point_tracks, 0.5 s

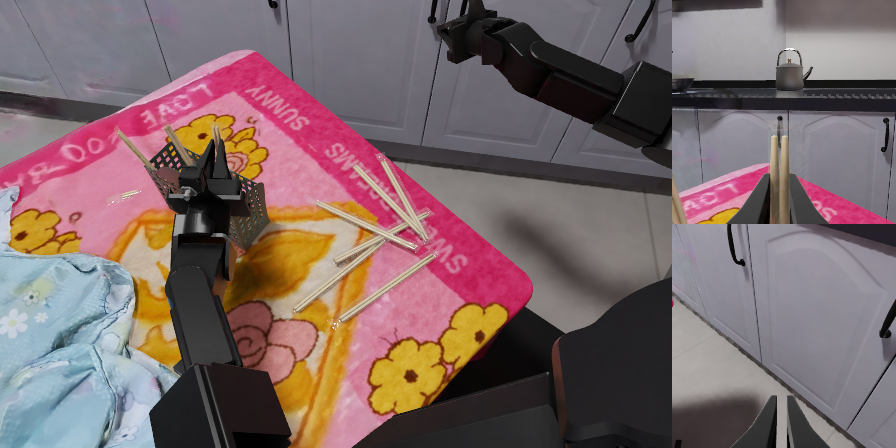R 206 -372 973, -50 -44 75, 84 -44 30, 5. L -168 -107 716, 3 -94 33, 100 3 0, 9. Camera 739, 0 -57 -82
0: (488.6, 40.3, 0.884)
1: (438.1, 31.9, 0.970)
2: (448.3, 27.7, 0.977)
10: (207.7, 229.1, 0.676)
11: (227.3, 148.6, 0.716)
12: (206.5, 148.1, 0.716)

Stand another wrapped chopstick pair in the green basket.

0: (488.5, 40.3, 0.884)
1: (438.0, 31.9, 0.970)
2: (448.3, 27.7, 0.977)
10: (212.2, 237.7, 0.693)
11: (229.9, 159.0, 0.734)
12: (211.9, 158.6, 0.734)
